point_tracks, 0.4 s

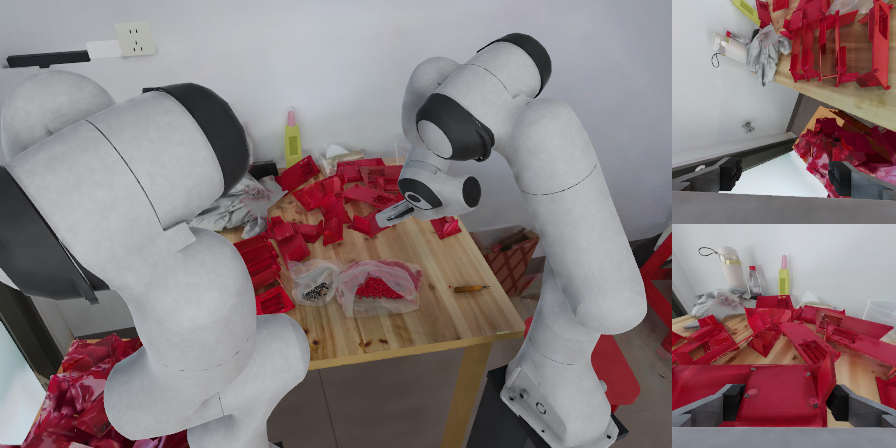R 160 -40 1322, -49 10 87, 78 -39 49, 68. L -377 73 943, -38 24 89, 44 90 -5, 78. Camera 887, 0 -79 -62
0: (424.5, 202.6, 1.218)
1: (383.7, 215.2, 1.301)
2: (407.3, 202.9, 1.343)
10: (140.2, 250.0, 0.836)
11: (149.4, 285.2, 0.941)
12: (128.0, 239.2, 0.946)

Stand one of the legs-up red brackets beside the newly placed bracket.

0: (425.4, 196.4, 1.205)
1: (384.9, 209.3, 1.289)
2: (407.2, 197.8, 1.329)
10: (140.2, 250.0, 0.836)
11: (149.3, 285.3, 0.941)
12: (127.9, 239.1, 0.946)
